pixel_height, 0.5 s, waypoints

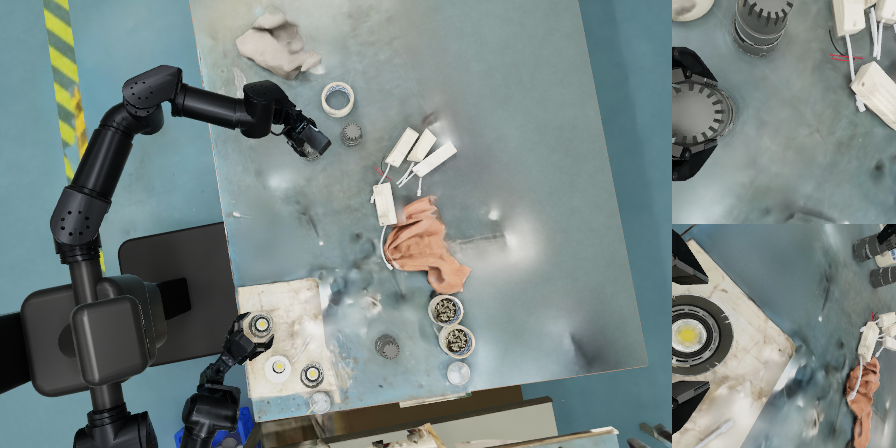R -221 1380 -234, 48 71 51, 73 1 -69, 85. L -78 1388 292, 27 93 -24, -68 0 -74, 49. Camera 1464, 0 100 4, 100 0 0

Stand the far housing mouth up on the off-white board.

R282301181549516527521 L308184179443472513488
